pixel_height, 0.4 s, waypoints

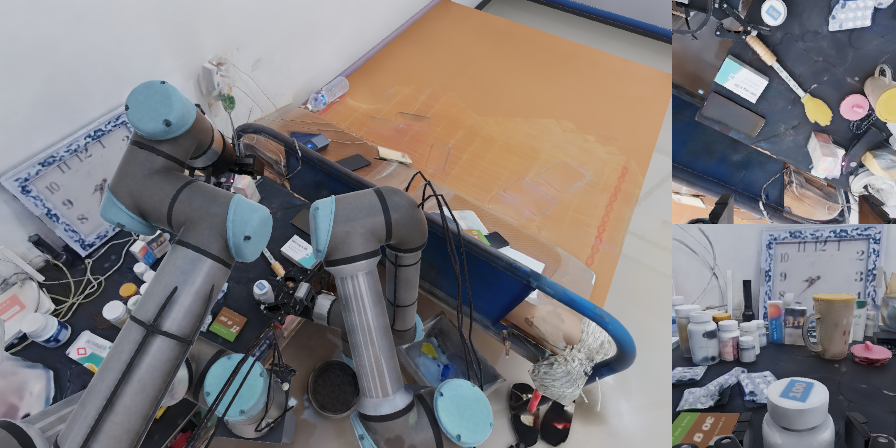R -180 932 410, -89 26 37, 38 1 92, 68. L -202 571 516, 5 89 46, -100 1 9, 88. Camera 1177, 2 83 56, 100 -2 0

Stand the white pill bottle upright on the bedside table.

R268281333501500500518
